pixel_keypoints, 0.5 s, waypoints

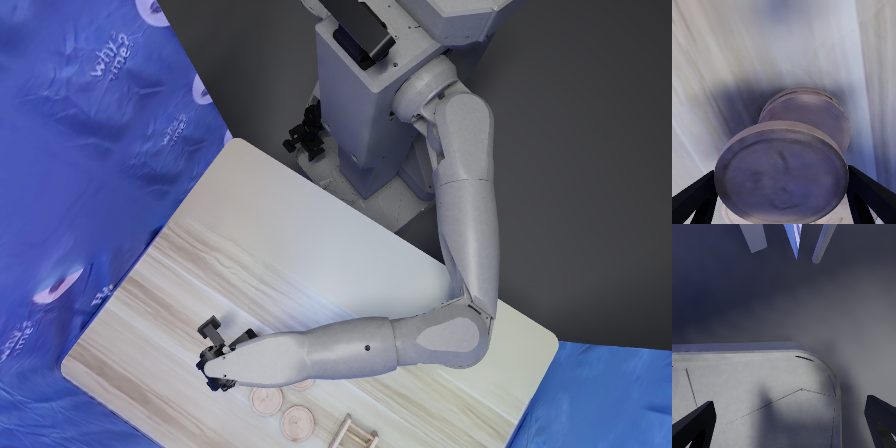R -122 -274 1596, -29 44 85, -62 -76 18, 89. L -212 304 976, 0 22 98, 76 -63 14, 78. Base. Camera 1091, 0 -22 -97

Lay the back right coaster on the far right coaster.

R475361500 L404698512431672509400711511 B500500500
